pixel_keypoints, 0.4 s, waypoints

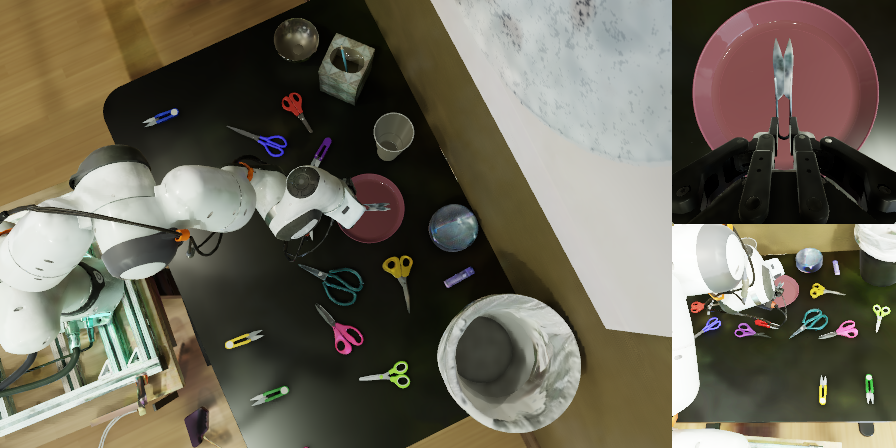R 53 -44 1402, 35 12 93, 3 99 -14, 15. Camera 1414, -1 -13 -99

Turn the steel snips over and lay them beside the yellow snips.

R495463426505473436505485436
